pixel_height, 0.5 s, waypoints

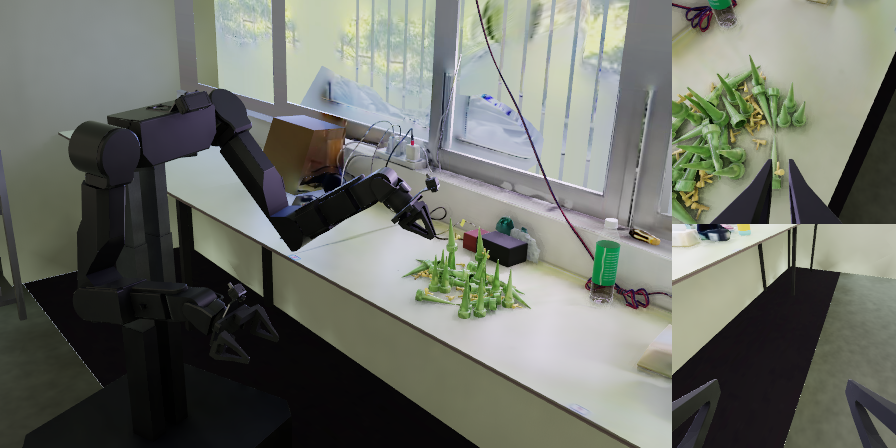R -161 782 1384, 80 34 -49, -53 2 -85, 99. L 228 641 1684, 67 70 -25, -34 -1 -94, 12. Base. Camera 829, 0 34 94, 100 0 0

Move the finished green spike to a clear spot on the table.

R260347047 L404274065503504501538 B500500500
